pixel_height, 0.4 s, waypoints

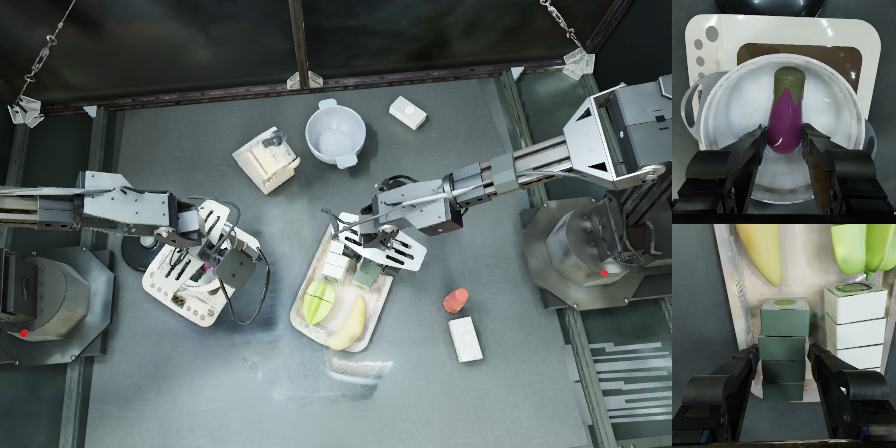R 54 816 246, -2 100 -1, -89 -2 45, 41. L -232 780 242, 0 100 1, 48 -1 88, 26. Camera 849, -1 93 37, 100 1 0

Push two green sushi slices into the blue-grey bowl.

R374266023500499498459 L208263058500500500513
